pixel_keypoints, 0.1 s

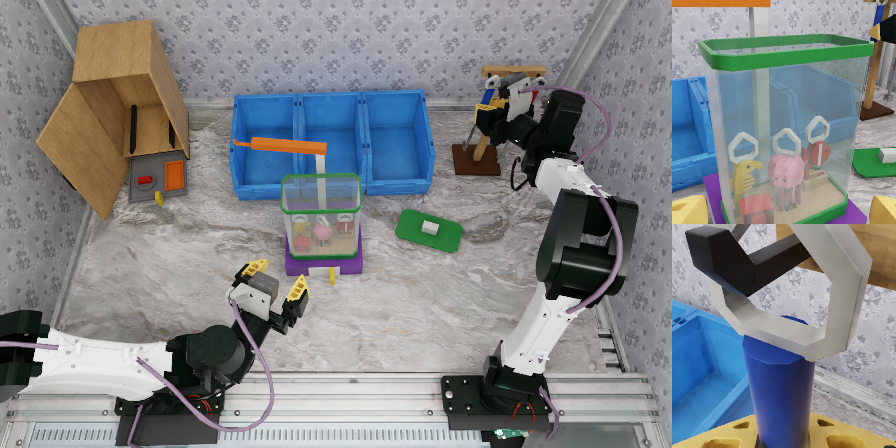R 305 -243 968, -53 -60 60, 84 -47 26, 16. L -92 84 801, 43 -79 44, 90 37 -21, 64. Camera 943, 0 -49 -87

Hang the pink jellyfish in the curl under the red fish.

R694370493641333488647326485 L411666500469588499425558501
